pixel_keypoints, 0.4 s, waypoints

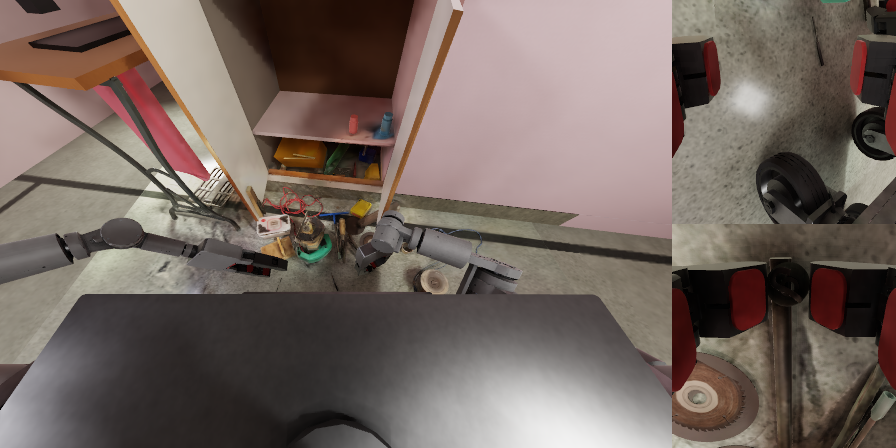R 165 216 934, -1 51 86, -91 36 -22, 12. L -255 189 784, 68 35 64, 73 -32 -61, 106. Base. Camera 931, 0 -54 -84

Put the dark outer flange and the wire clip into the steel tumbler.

R538548471536561472532563476 L411558500 B500500500
